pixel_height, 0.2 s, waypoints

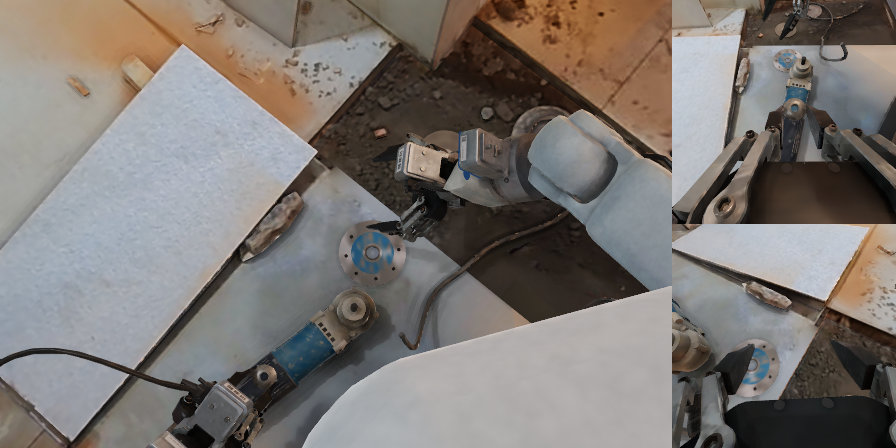R 47 1127 307, -70 71 7, 10 1 100, 89. L -85 1034 62, 43 71 56, 79 0 -61, 27. Camera 1190, 0 97 23, 100 0 0

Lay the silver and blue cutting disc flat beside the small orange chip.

R373215058501479493508 L261380157500500500473
